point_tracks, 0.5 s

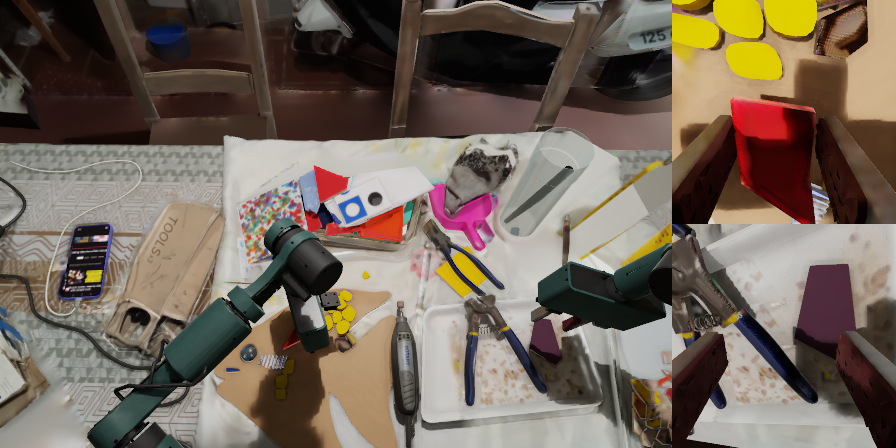R 367 161 772, -24 48 84, 95 30 10, 50. L -42 182 821, 10 59 80, 29 75 -59, 33. Camera 848, -2 -50 -87
0: (605.4, 294.9, 0.671)
1: (534.4, 313.9, 0.769)
2: (571.7, 325.3, 0.775)
10: (301.9, 294.1, 0.725)
11: (316.2, 338.8, 0.805)
12: (308.6, 312.8, 0.836)

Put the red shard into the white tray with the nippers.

0: (597.4, 313.4, 0.645)
1: (510.2, 322.5, 0.722)
2: (538.8, 341.5, 0.744)
10: (288.4, 271.7, 0.710)
11: (321.1, 323.5, 0.768)
12: (316.1, 317.1, 0.784)
